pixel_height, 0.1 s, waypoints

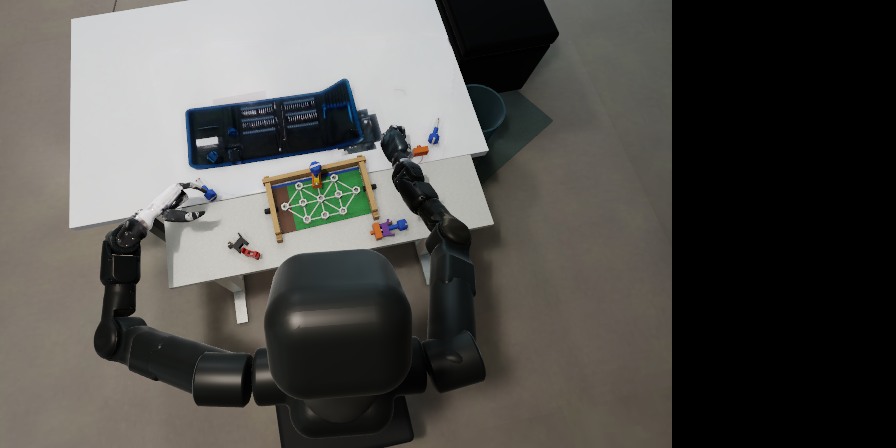R 195 1126 654, 37 76 54, -77 -8 63, 65, tips -34 76 169, -36 157 179, -33 94 115, -52 95 113, -70 99 108. L -366 1000 390, 87 50 6, -1 -10 99, 51, tips 3 83 165, 5 153 179, 14 99 112, 32 102 111, 50 107 111. Camera 1151, -1 95 31, 100 1 0

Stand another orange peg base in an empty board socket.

R399141012500500501494t500502500i500499500 L203203152500500500506t500501500i500500500
